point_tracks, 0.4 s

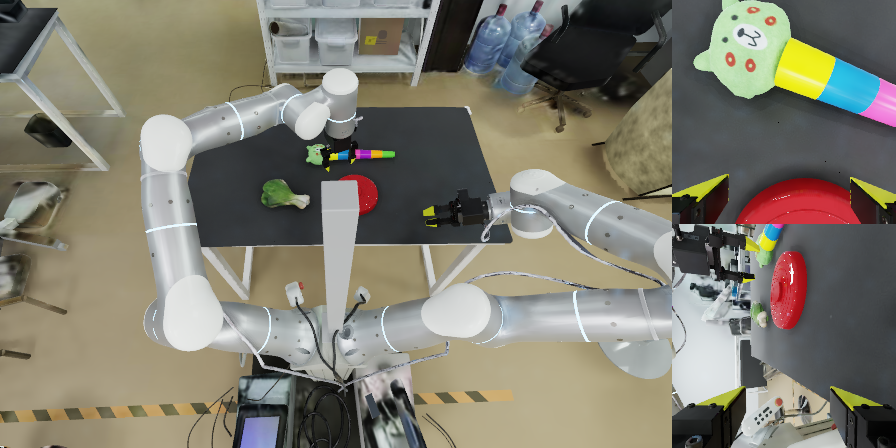R 307 -19 1071, -94 13 33, 35 47 81, 61. L 12 -222 1208, 0 48 88, 92 -35 19, 85. Camera 1023, 1 -49 -87
0: (467.3, 213.2, 1.032)
1: (427.2, 212.0, 1.038)
2: (430.0, 224.0, 1.104)
10: (339.5, 142.2, 1.103)
11: (351.8, 160.2, 1.218)
12: (326.2, 169.0, 1.198)

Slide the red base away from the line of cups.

0: (467.4, 213.1, 1.032)
1: (427.2, 212.0, 1.038)
2: (430.1, 224.0, 1.104)
10: (346.0, 142.3, 1.109)
11: (357.3, 160.6, 1.225)
12: (332.1, 169.5, 1.202)
